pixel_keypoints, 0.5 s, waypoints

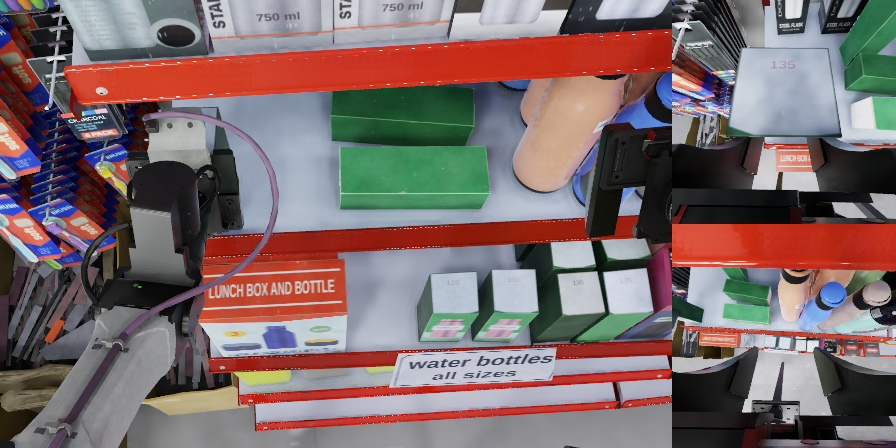R 277 -43 653, -9 -55 83, 99 -10 5, 87. L -167 -50 854, -4 -65 76, 100 -4 2, 62. Camera 884, 0 -38 -93

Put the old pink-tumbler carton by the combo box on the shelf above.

R861543500 L351539499380434497344437498
